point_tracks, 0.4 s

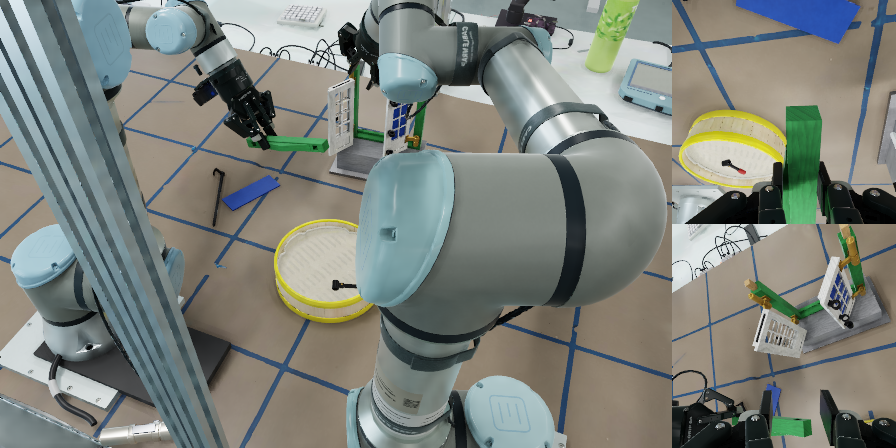R 49 -271 1026, -16 20 97, 75 66 -1, 41. L -143 -178 1188, 49 80 34, 51 -58 63, 28. Camera 928, 0 -68 -73
0: (377.7, 42.6, 0.910)
1: (350.1, 65.1, 1.026)
2: (375.2, 86.9, 1.026)
10: (237.3, 90.3, 1.147)
11: (275.0, 134.9, 1.203)
12: (261.7, 145.9, 1.173)

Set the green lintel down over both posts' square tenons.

0: (404.3, 71.8, 0.865)
1: (357.1, 71.2, 0.964)
2: (379.7, 100.0, 0.984)
10: (255.1, 58.3, 1.046)
11: (307.1, 97.5, 1.078)
12: (304.7, 101.1, 1.061)
